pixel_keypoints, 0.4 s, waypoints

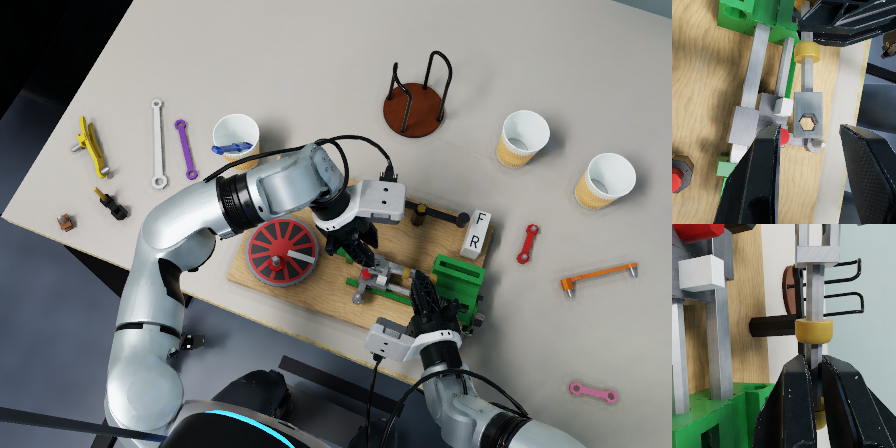R 113 76 858, -17 -81 57, 17 -59 -79, 7. L 47 38 837, 49 60 64, -15 78 -61, 29. Camera 944, 0 -33 -94

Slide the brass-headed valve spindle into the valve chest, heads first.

R605704500580588497583577503 L499476519539578519543538515
